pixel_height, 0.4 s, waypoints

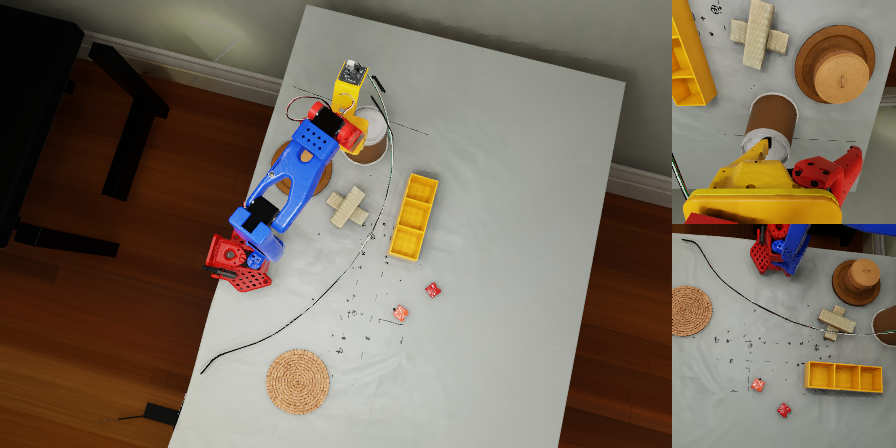R 10 680 233, 15 97 20, -94 7 35, 74. Camera 800, 0 99 14, 100 0 0

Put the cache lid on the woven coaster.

R326149093496496504499
